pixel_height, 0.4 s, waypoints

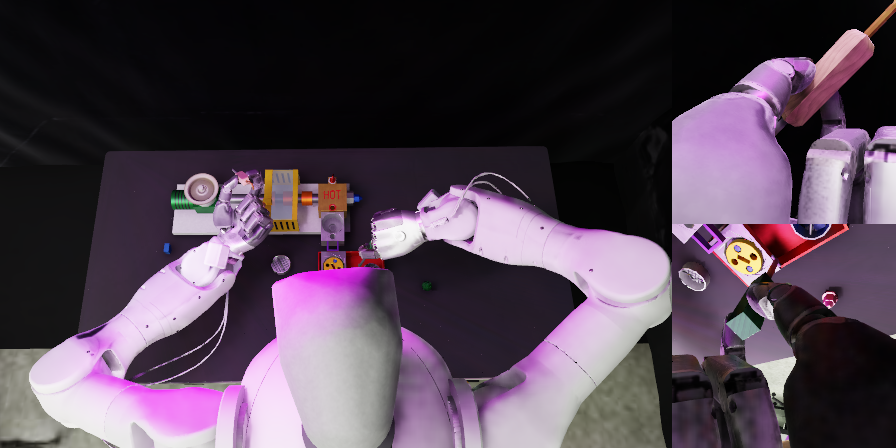R 80 1087 352, -36 90 25, 93 33 15, 12, tips -45 -84 196, -44 -104 196, -28 -77 98, -6 -78 91, 12 -85 82. L -182 923 441, 4 -91 41, 92 19 33, 12, tips -43 86 192, -44 108 193, -26 79 99, -6 81 93, 13 87 83. Camera 1262, 0 94 35, 100 0 0

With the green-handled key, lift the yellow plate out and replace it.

R386247170495514504488t500500500i500500500l500500500 L242176338501500501488t500499500i500499500m500500500r500500500
